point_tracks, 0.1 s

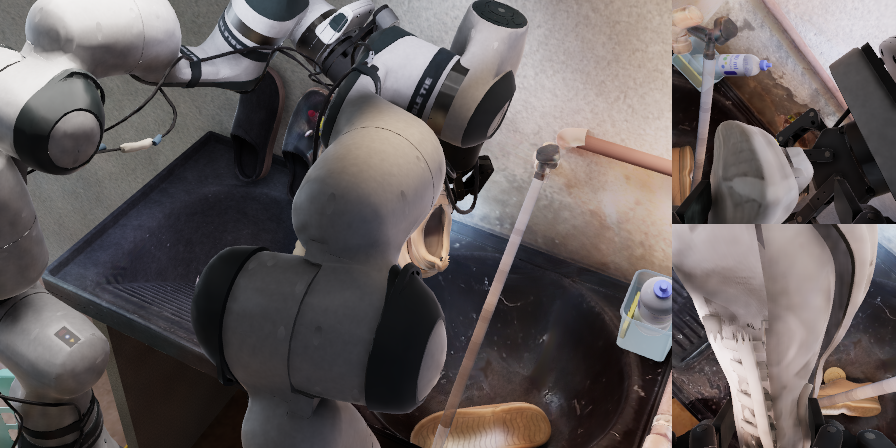R 141 -25 1246, -15 63 76, 97 -5 23, 57. L 122 -133 1251, 68 72 -14, -7 -12 -99, 89. Camera 1085, 0 -76 -65
0: (451.1, 150.9, 1.154)
1: (406.4, 208.4, 1.237)
2: (455.2, 206.0, 1.255)
10: (362.9, 78.7, 1.268)
11: (418.5, 126.1, 1.197)
12: (416.3, 142.9, 1.305)

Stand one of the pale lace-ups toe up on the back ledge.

0: (451.4, 146.9, 1.148)
1: (419.1, 203.4, 1.236)
2: (442.1, 202.1, 1.245)
10: (361.7, 82.9, 1.277)
11: (415.3, 132.0, 1.207)
12: (414.2, 146.9, 1.315)
